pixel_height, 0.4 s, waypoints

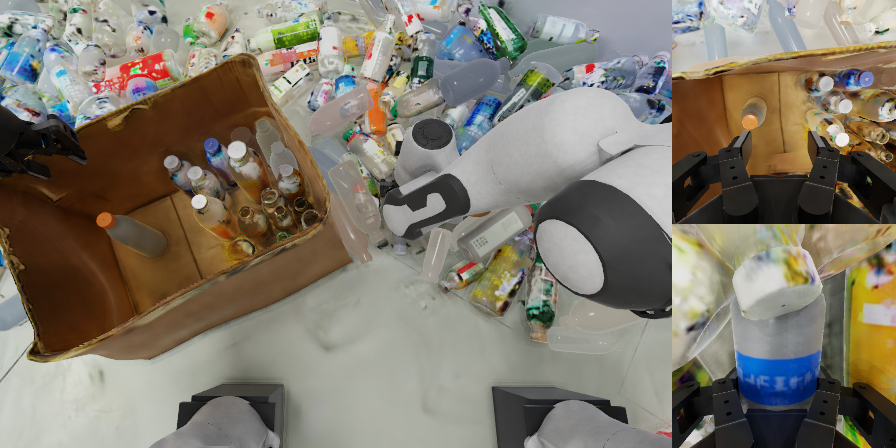R 158 918 337, 0 100 0, 99 0 -13, 49. L -433 528 257, 5 99 11, 93 -8 37, 52. Camera 938, -1 96 29, 100 1 0

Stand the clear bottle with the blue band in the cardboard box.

R409206097499502500460 L088125468497517464500
